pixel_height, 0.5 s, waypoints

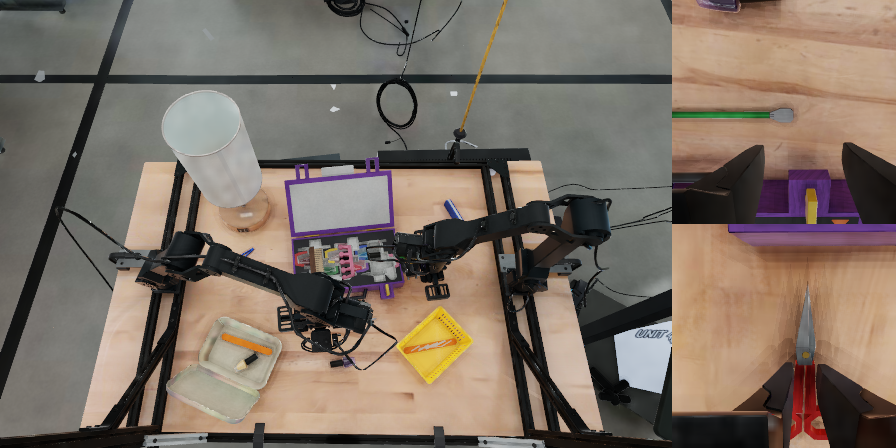R 228 1031 323, 0 100 0, -11 0 99, 11. L -45 962 185, 0 100 1, -99 0 -10, 40. Camera 1055, -1 91 41, 100 1 0

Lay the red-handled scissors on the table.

R426274013500500499489 L320321093500500500501
